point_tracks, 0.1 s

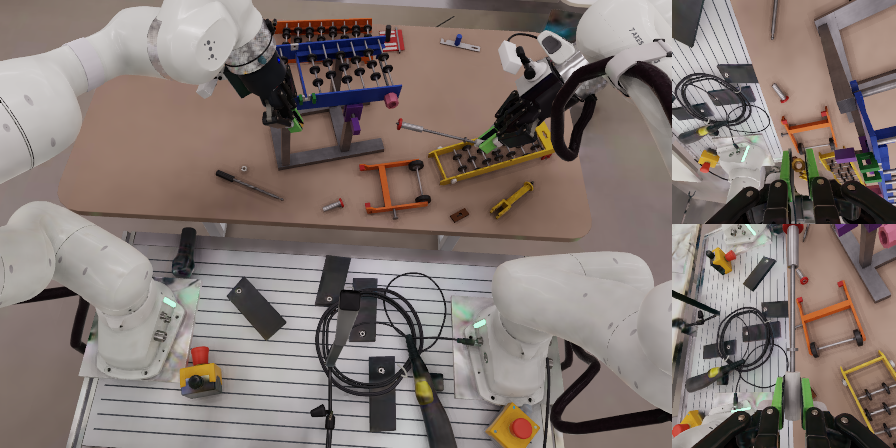R 285 -154 924, -62 50 61, 9 -72 68, 14. L -77 -190 925, 34 48 81, 12 -88 47, 11. Camera 1010, 1 -40 -92
0: (544.1, 100.1, 0.850)
1: (489.2, 147.3, 0.912)
2: (487.1, 136.3, 0.935)
10: (265.5, 76.5, 0.828)
11: (296.2, 116.2, 0.932)
12: (293.5, 129.2, 0.917)

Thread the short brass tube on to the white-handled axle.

0: (544.2, 100.1, 0.850)
1: (488.7, 145.0, 0.917)
2: (487.5, 138.5, 0.930)
10: (293.8, 73.4, 0.824)
11: (329.8, 116.1, 0.916)
12: (328.3, 124.4, 0.906)
